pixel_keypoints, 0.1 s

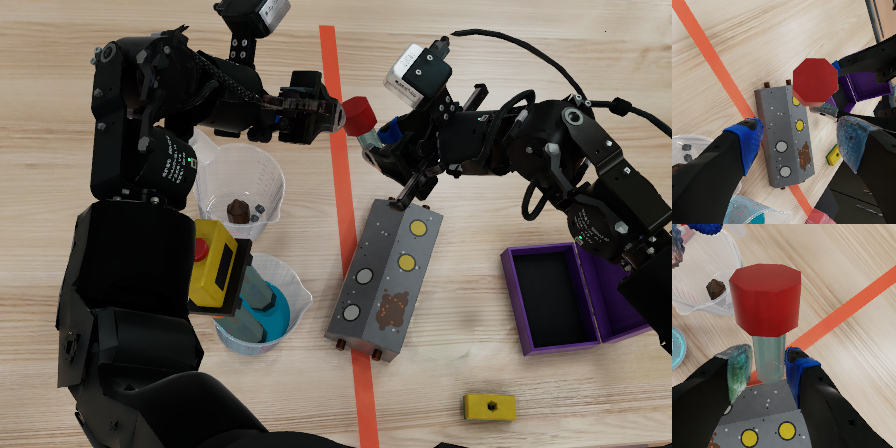R 39 -77 829, -70 -5 71, 53 -70 47, 20. L -18 -100 787, 63 6 77, 76 14 -64, 48. Camera 865, 18 -38 -91

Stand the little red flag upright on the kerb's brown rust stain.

R638380500534393506545374494 L349312486472354496413347494
